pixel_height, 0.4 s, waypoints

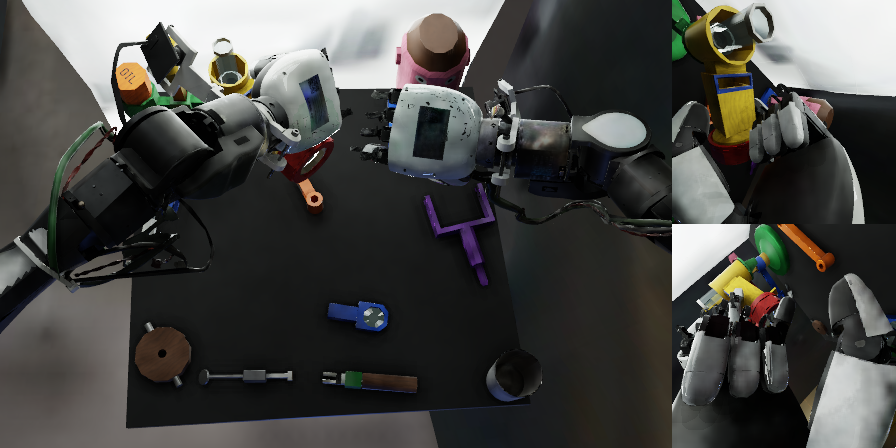R 80 712 372, -33 94 -13, 94 30 -16, 42, tips 41 100 63, 44 32 69, 24 70 -1, 38 69 -17, 50 68 -32. L -73 681 403, -21 96 21, 80 4 60, 52, tips 21 -106 78, 21 -27 80, 20 -72 15, 37 -71 4, 53 -69 -8. Camera 854, 0 93 37, 100 0 0

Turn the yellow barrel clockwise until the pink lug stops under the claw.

R402157142500500500497t500500500i500500500 L255126172498507499507t500501500i500499500
